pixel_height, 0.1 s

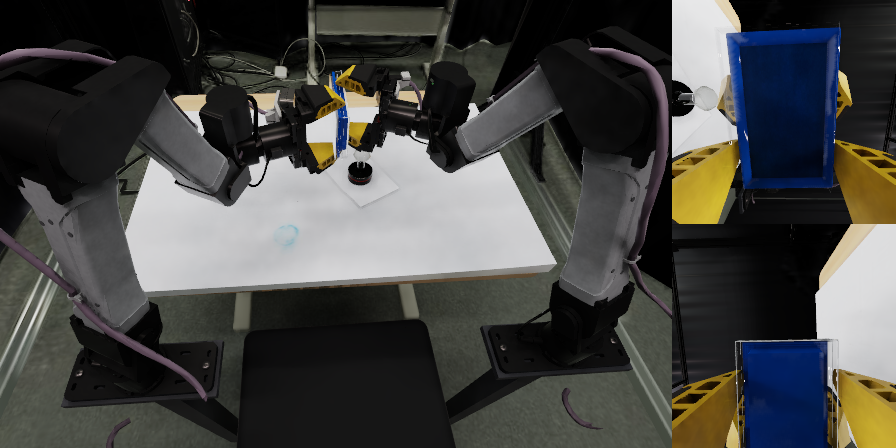R 22 401 562, -95 2 32, 1 100 -3, 86. L 12 399 501, 93 0 38, 0 -100 0, 86. Camera 579, 2 80 59, 100 -3 0

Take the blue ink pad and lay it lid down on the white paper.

R342105179500500500488 L337126180500500500490
